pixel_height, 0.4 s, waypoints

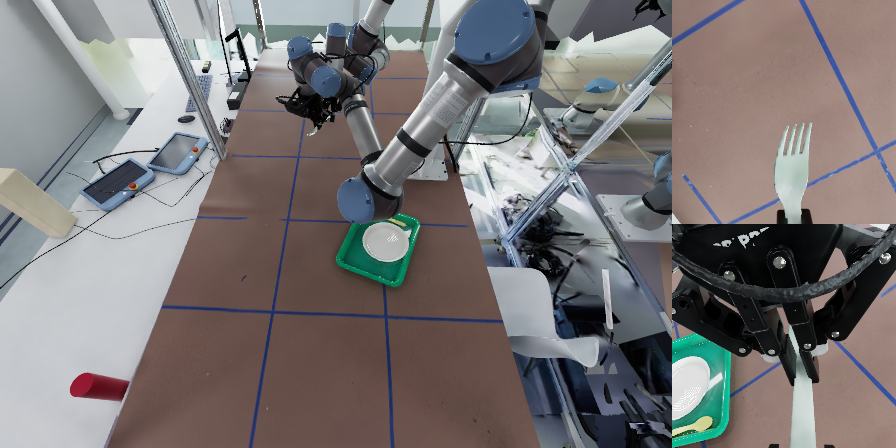R -30 699 1007, -12 78 -61, -80 29 53, 34. L -71 688 952, 12 98 18, -84 0 54, 11. Camera 1007, 0 82 57, 100 0 0

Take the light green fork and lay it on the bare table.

R326118316500501500466 L318125319500500500489
